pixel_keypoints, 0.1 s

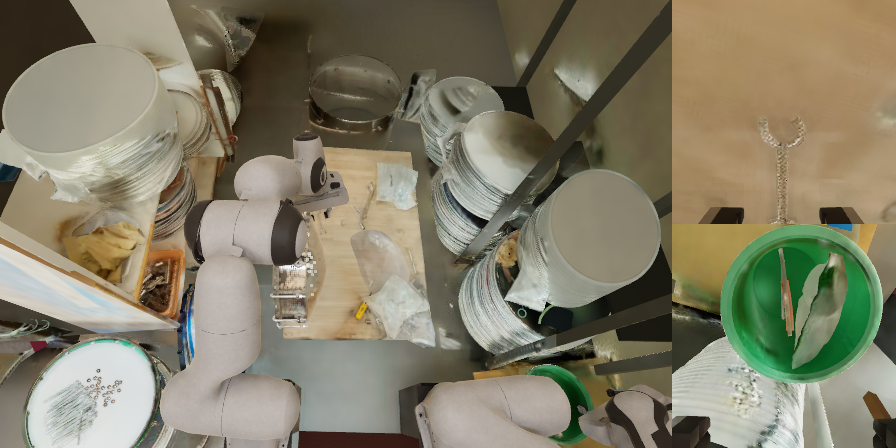R 668 451 988, -18 6 98, -91 36 -18, 78. L -54 -25 1255, 10 77 63, 97 -23 12, 35. Camera 1205, 0 -44 -90

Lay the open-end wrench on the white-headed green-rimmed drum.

R805795500775751500745776500 L479448507491491506477496507
